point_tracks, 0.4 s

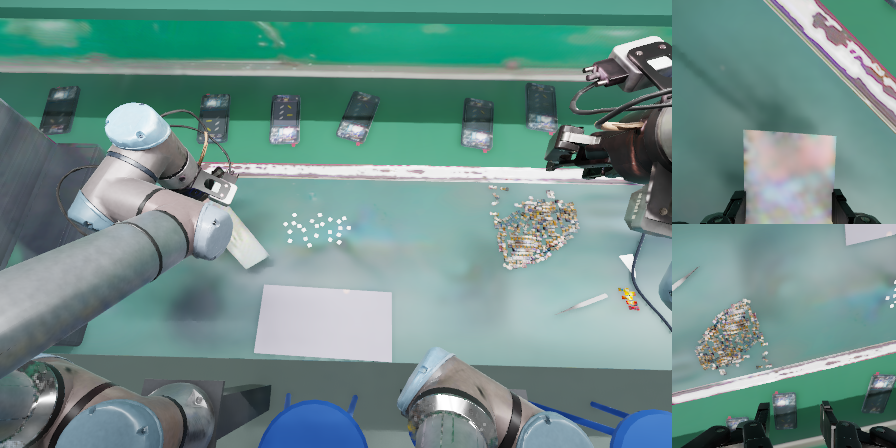R 315 -79 447, 7 -2 100, -96 -27 6, 44. L -285 -34 776, 3 36 93, 73 -64 22, 67. Camera 765, 0 -40 -92
0: (650.5, 145.4, 0.327)
1: (596.9, 171.0, 0.445)
2: (548.6, 158.8, 0.449)
10: (189.9, 185.2, 0.664)
11: (227.7, 197.6, 0.786)
12: (196.7, 221.5, 0.767)

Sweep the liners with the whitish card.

0: (500.0, 186.9, 0.394)
1: (484.8, 217.9, 0.507)
2: (458.9, 196.1, 0.516)
10: (240.4, 222.6, 0.601)
11: (262.1, 218.1, 0.722)
12: (257.3, 239.4, 0.718)
